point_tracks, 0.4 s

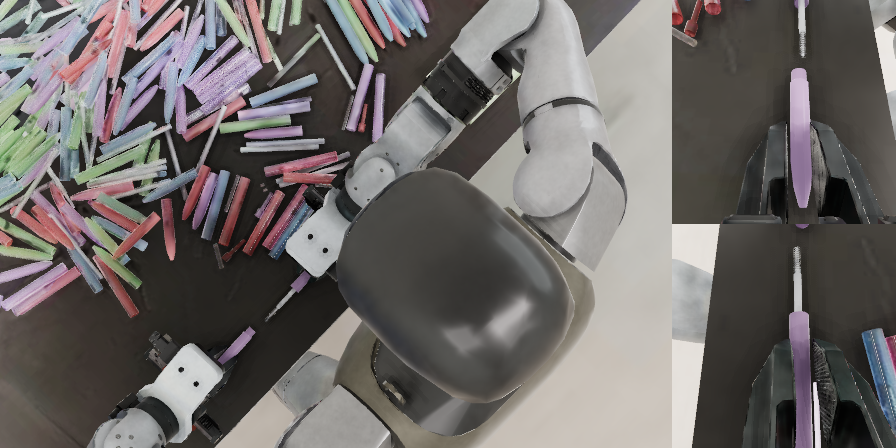R -29 53 1048, -48 63 61, -73 -67 11, 10. L -117 143 1034, 52 -45 72, 74 66 -12, 10. Camera 1057, 0 -16 -99
0: (364.0, 202.1, 0.974)
1: (319.6, 281.6, 1.046)
2: (299.4, 262.9, 1.050)
10: (154.9, 422.6, 0.947)
11: (238.3, 365.4, 1.032)
12: (217.9, 346.4, 1.036)

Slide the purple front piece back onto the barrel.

0: (363.6, 202.0, 0.974)
1: (316.7, 279.5, 1.046)
2: (301.1, 265.1, 1.048)
10: (157.0, 422.1, 0.948)
11: (237.7, 362.7, 1.034)
12: (222.3, 348.2, 1.036)
